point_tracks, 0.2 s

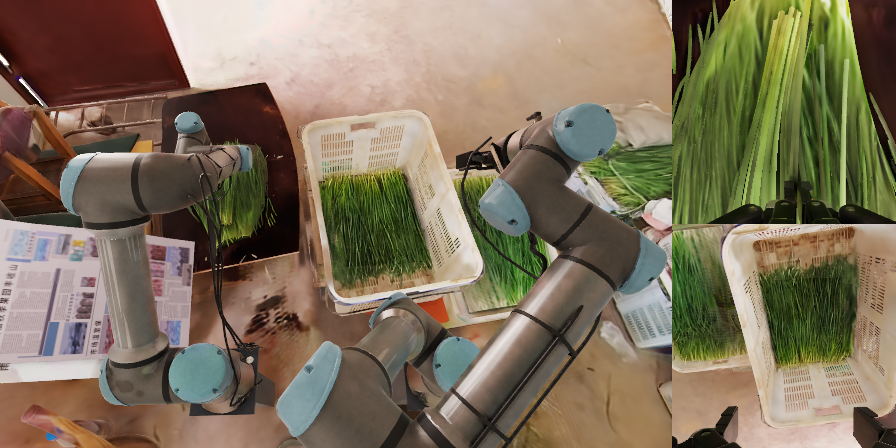R 311 -124 798, -6 -1 100, -100 1 -6, 88. L -436 -154 1364, -2 46 89, -96 23 -14, 6. Camera 1248, 2 -47 -88
0: (511.3, 156.5, 0.678)
1: (506.0, 166.3, 0.801)
2: (457.0, 166.1, 0.794)
10: (207.3, 162.0, 1.257)
11: (213.2, 182.7, 1.362)
12: (220.3, 181.2, 1.366)

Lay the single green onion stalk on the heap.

10: (197.2, 167.5, 1.289)
11: (203.7, 187.4, 1.393)
12: (210.7, 185.9, 1.397)
